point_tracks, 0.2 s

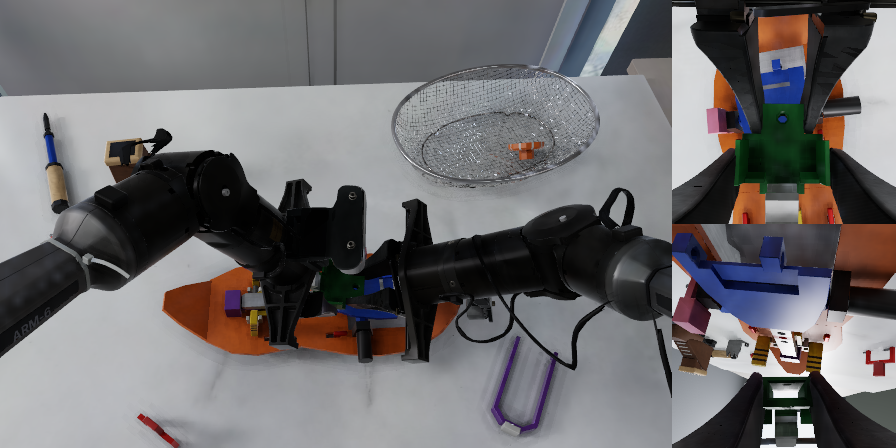R 27 70 600, -76 22 61, -5 92 -39, 27. L -11 62 584, 43 39 81, -6 91 -40, 55. Camera 643, 0 -56 -83
0: (460.1, 269.8, 0.527)
1: (361.9, 267.9, 0.610)
2: (360.4, 309.4, 0.591)
10: (264.4, 241.6, 0.486)
11: (323.1, 317.2, 0.569)
12: (328.1, 249.5, 0.599)

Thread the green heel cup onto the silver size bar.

0: (459.9, 269.7, 0.526)
1: (361.1, 279.5, 0.604)
2: (360.5, 297.3, 0.596)
10: (266.0, 239.5, 0.485)
11: (326.1, 296.1, 0.576)
12: (328.3, 265.7, 0.589)
